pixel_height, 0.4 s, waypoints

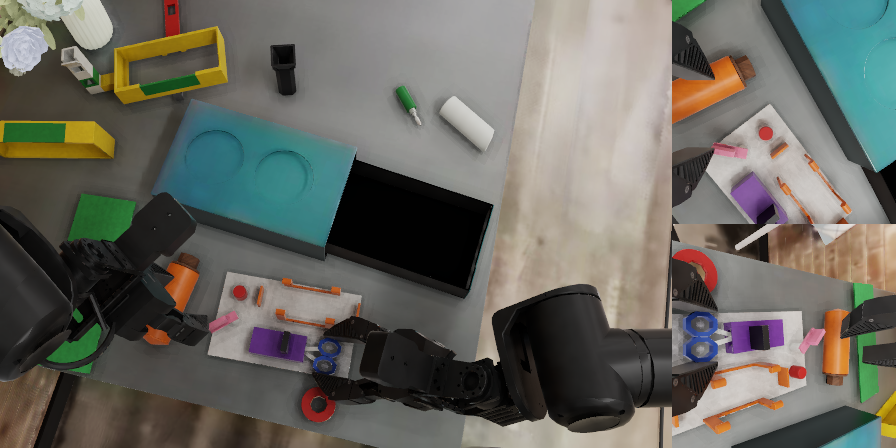R -8 875 106, -68 71 19, 27 0 96, 48. L -196 826 168, 15 98 14, 67 0 -74, 64. Camera 901, 0 95 31, 100 0 0

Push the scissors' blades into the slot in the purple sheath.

R330357026500500500486 L158296074500445500501
